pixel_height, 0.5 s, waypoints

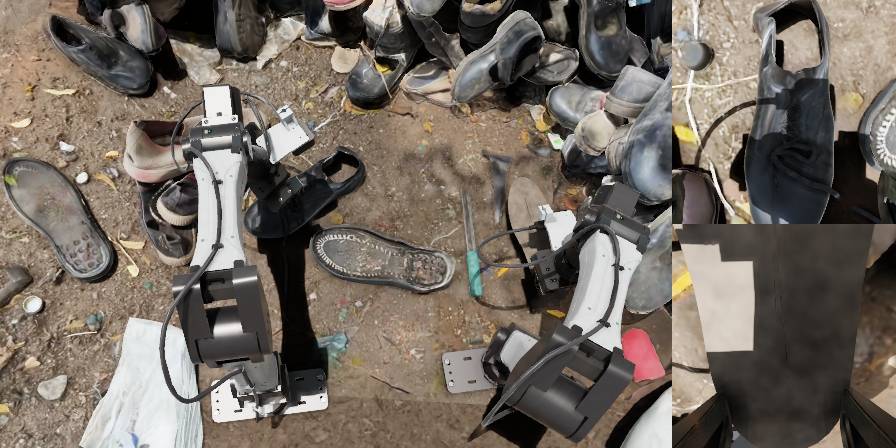R 378 989 242, 2 100 -2, 98 -2 19, 55. L -97 920 417, 37 89 27, 60 -1 -80, 97. Camera 1063, 0 94 33, 100 0 0

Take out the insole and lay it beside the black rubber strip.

R552291030500508503497 L281171143500500500501
